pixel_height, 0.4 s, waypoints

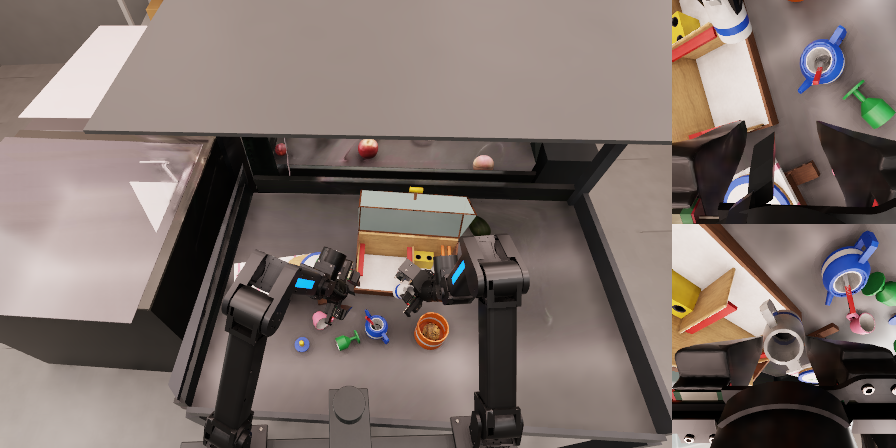R 185 1047 487, -44 81 38, -65 0 -76, 43. L 24 998 449, 44 87 22, -37 40 -84, 57. Camera 1219, -2 82 57, 100 2 0

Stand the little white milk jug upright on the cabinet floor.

R425290118483460462484 L362308139465494516473
